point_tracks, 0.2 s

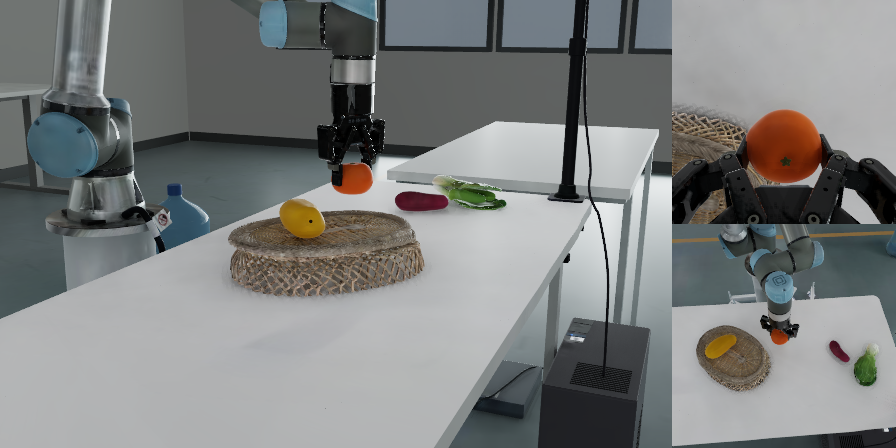R 28 -80 1388, 0 97 24, 72 -17 67, 70. Camera 363, 0 -97 -24
0: (352.3, 110.0, 1.359)
1: (333.1, 181.9, 1.358)
2: (369.6, 175.3, 1.418)

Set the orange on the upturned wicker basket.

0: (354.6, 109.7, 1.343)
1: (344.1, 181.0, 1.355)
2: (363.7, 177.2, 1.389)
